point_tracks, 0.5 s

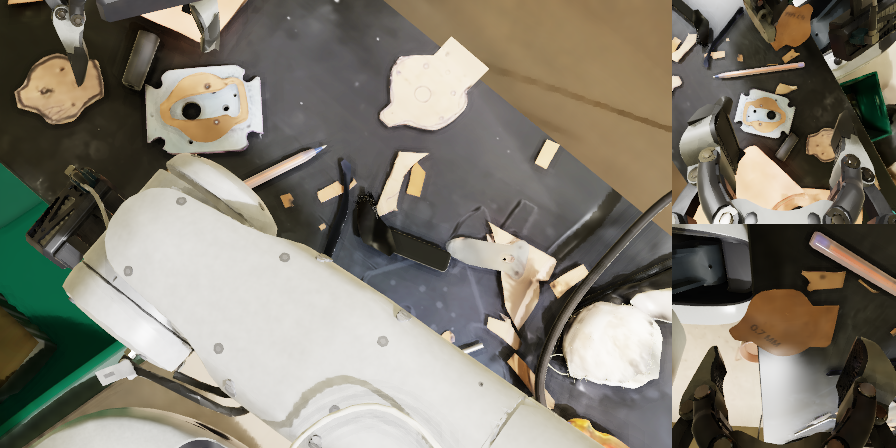R -100 60 751, -6 17 98, 59 -79 17, 102. L -136 -120 668, 14 79 60, -94 29 -16, 81. Camera 774, 0 -20 -98
0: (198.4, 283.5, 0.633)
1: (163.6, 361.5, 0.741)
2: (257.8, 238.6, 0.761)
10: (94.7, -114.2, 0.596)
11: (74.1, 74.3, 0.660)
12: (213.4, 36.9, 0.676)

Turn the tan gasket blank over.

0: (200.8, 288.0, 0.649)
1: (165.7, 364.5, 0.756)
2: (258.0, 243.6, 0.778)
10: (94.6, -114.2, 0.596)
11: (74.0, 74.2, 0.660)
12: (212.8, 37.1, 0.676)
